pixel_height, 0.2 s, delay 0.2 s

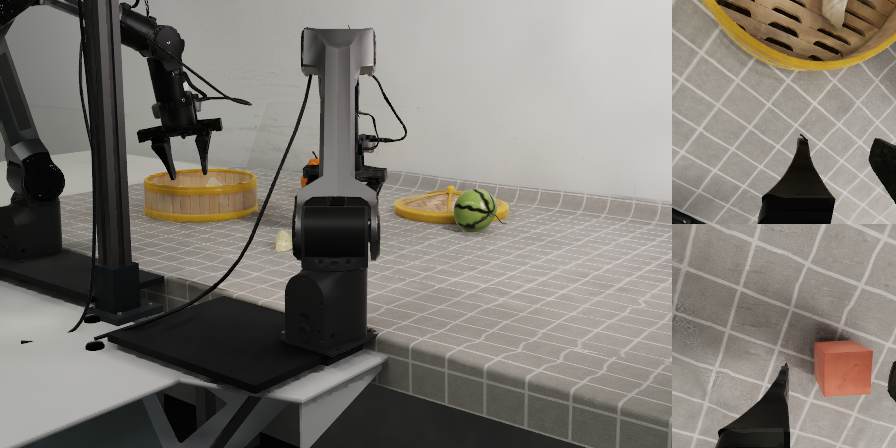R 19 294 1410, 6 99 15, 95 -1 -31, 75. L -258 227 1454, 14 98 13, 99 -14 0, 49. Camera 336, 0 22 98, 100 0 0

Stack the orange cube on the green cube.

R349218030501502502501 L189169109500500500501
